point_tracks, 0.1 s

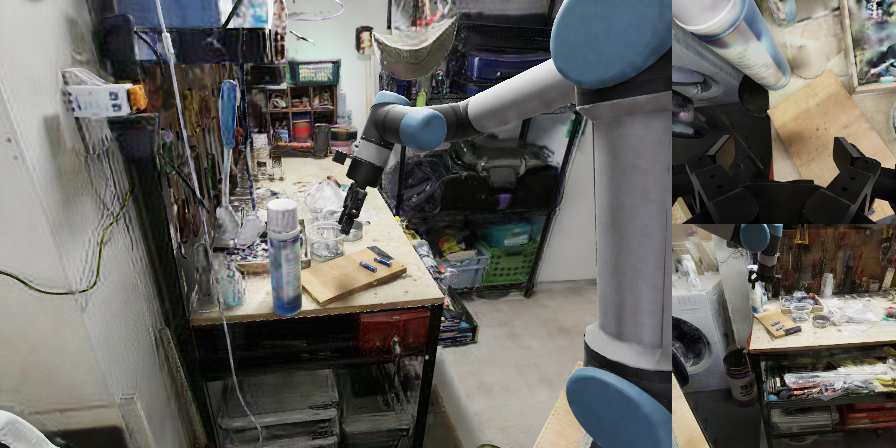R 17 7 872, -36 92 18, -3 -21 98, 85. Camera 560, -1 -90 -44
0: (363.0, 177.2, 0.850)
1: (344.9, 232.2, 0.821)
2: (342.4, 222.1, 0.923)

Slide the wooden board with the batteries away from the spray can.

0: (348.0, 192.1, 0.885)
1: (332.7, 245.9, 0.851)
2: (321.5, 232.8, 0.949)
